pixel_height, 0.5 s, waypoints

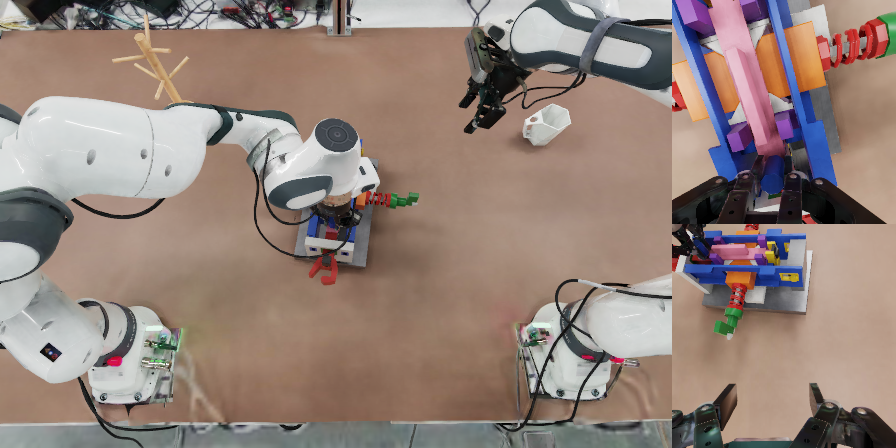R 292 767 536, -33 94 -14, -2 14 99, 70. L -11 897 328, -3 100 -5, 92 1 -40, 21. Camera 1039, 0 94 34, 100 0 0

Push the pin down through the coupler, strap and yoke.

R466117272500500500501 L333223147501500500520
